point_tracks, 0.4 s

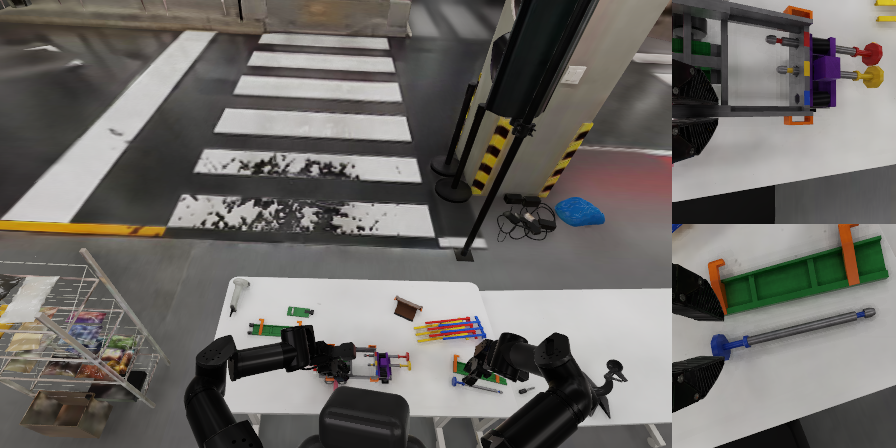R 495 570 1292, -14 65 74, -41 64 -64, 33. L 33 561 1279, 48 61 63, -2 73 -69, 12. Camera 1398, 3 -69 -72
0: (481.6, 364.0, 1.203)
1: (468.2, 368.7, 1.309)
2: (465.9, 381.7, 1.275)
10: (329.2, 362.9, 1.203)
11: (344.9, 378.8, 1.268)
12: (344.9, 369.9, 1.290)

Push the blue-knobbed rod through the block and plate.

0: (484.4, 365.7, 1.207)
1: (470.8, 370.4, 1.313)
2: (470.4, 384.2, 1.278)
10: (329.2, 362.9, 1.203)
11: (344.9, 377.1, 1.272)
12: (344.9, 371.6, 1.286)
